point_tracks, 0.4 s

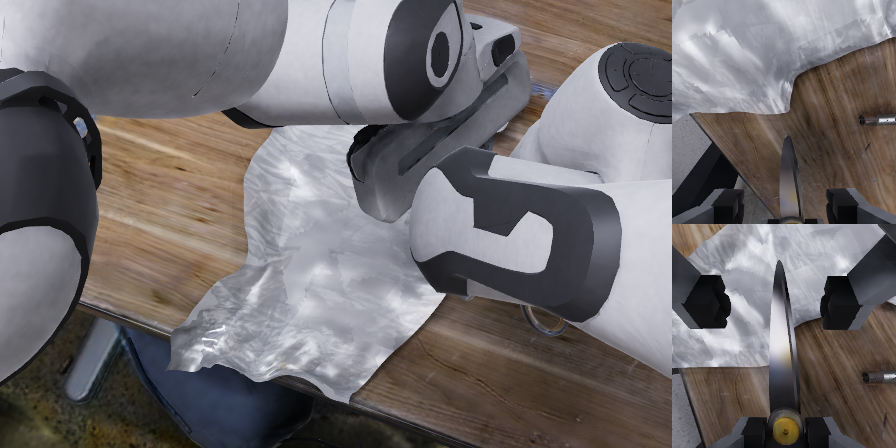R 165 10 803, -13 36 92, 71 -62 34, 21. L 116 -37 805, 29 70 65, 72 -61 34, 45. Camera 889, 0 -47 -88
0: (556.7, 183.1, 0.692)
1: (496.1, 247.9, 0.796)
2: (523.7, 220.9, 0.810)
10: (430.7, 82.8, 0.727)
11: (480.6, 165.0, 0.816)
12: (435.0, 205.8, 0.794)

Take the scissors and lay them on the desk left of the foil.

0: (557.0, 183.8, 0.691)
1: (503.5, 241.6, 0.798)
2: (517.0, 228.4, 0.805)
10: (438.4, 99.4, 0.738)
11: (486.8, 177.4, 0.828)
12: (442.9, 218.5, 0.806)
